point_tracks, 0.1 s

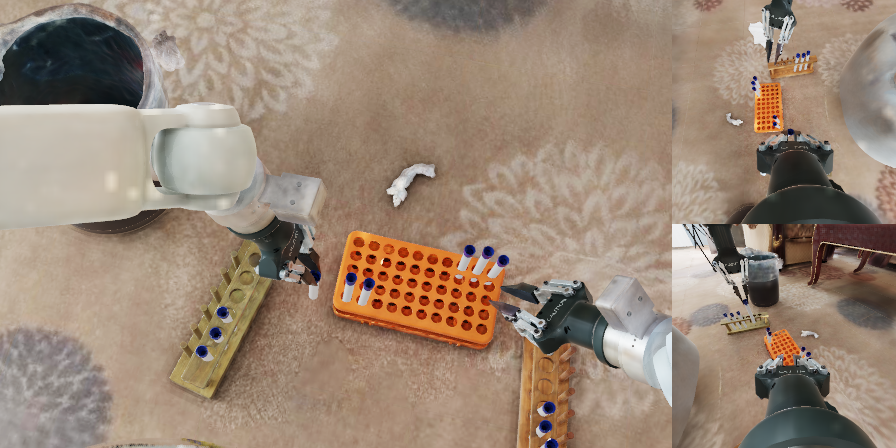R 208 92 1052, -53 -16 84, 66 -70 29, 24. L -27 65 1031, 32 45 84, -29 89 -36, 14. Camera 1212, 0 -38 -92
0: (574.3, 321.2, 0.952)
1: (490.8, 309.8, 1.046)
2: (511.8, 284.6, 1.058)
10: (277.0, 234.5, 0.931)
11: (309.8, 289.6, 1.025)
12: (318.2, 264.2, 1.037)

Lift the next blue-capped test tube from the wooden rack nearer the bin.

0: (556.3, 315.6, 0.954)
1: (474.1, 305.1, 1.048)
2: (495.7, 279.3, 1.060)
10: (303.1, 227.3, 0.931)
11: (335.8, 277.2, 1.028)
12: (340.4, 262.5, 1.035)
